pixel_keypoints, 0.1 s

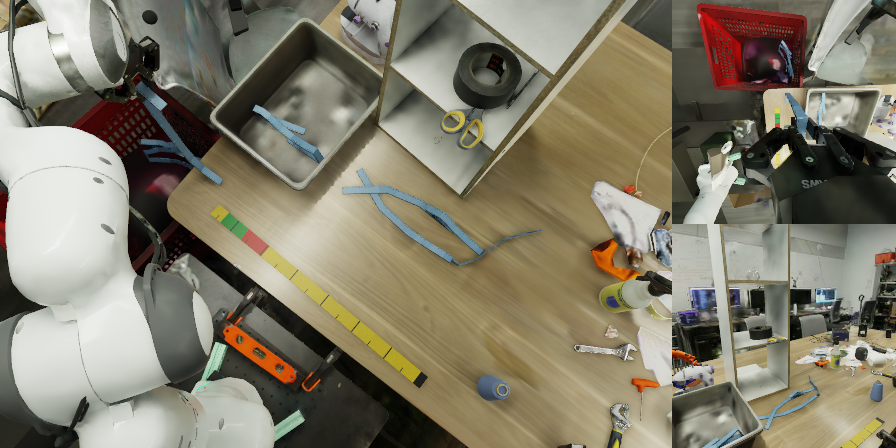R -354 -246 969, 1 22 98, 63 -76 17, 19. Camera 1320, 1 -24 -97

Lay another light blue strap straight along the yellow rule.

R255199404282270417290258414
